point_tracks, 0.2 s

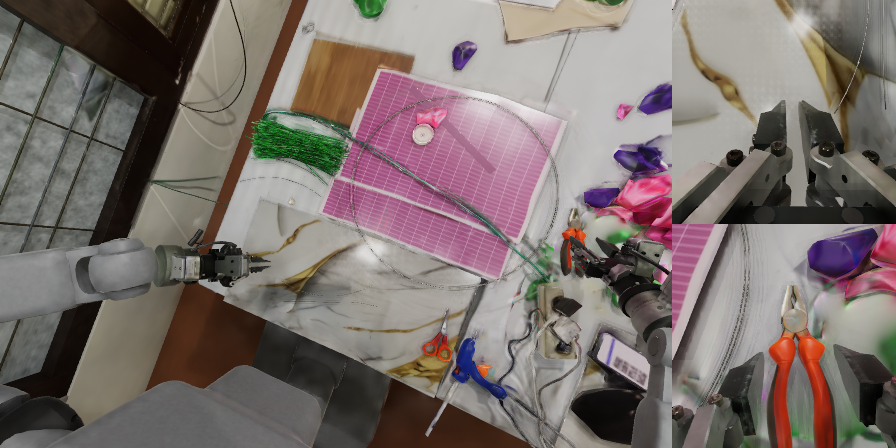R 542 36 633, 19 -49 85, 98 6 -19, 49. L -169 98 716, 63 8 77, 0 99 -10, 10. Camera 776, -19 -10 -98
0: (621.1, 276.3, 0.531)
1: (567.9, 239.6, 0.639)
2: (604.3, 241.8, 0.626)
10: (221.6, 265.6, 0.624)
11: (267.1, 270.2, 0.715)
12: (267.4, 257.9, 0.718)

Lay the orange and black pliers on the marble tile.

0: (610.3, 276.0, 0.554)
1: (560.7, 240.8, 0.663)
2: (595.5, 243.1, 0.650)
10: (221.6, 265.7, 0.623)
11: (267.1, 270.2, 0.715)
12: (267.4, 257.8, 0.718)
